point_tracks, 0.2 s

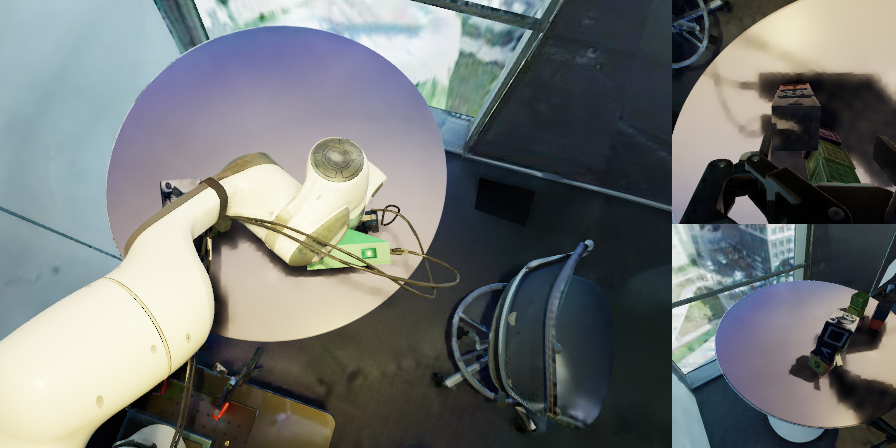R 7 23 867, 1 32 95, -100 5 0, 87. Camera 1051, 0 -30 -95
0: (338.9, 215.7, 0.754)
1: (365.8, 234.1, 0.868)
2: (312.9, 236.9, 0.867)

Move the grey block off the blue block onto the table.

0: (346.4, 214.7, 0.760)
1: (371.6, 232.1, 0.875)
2: (319.3, 235.8, 0.874)
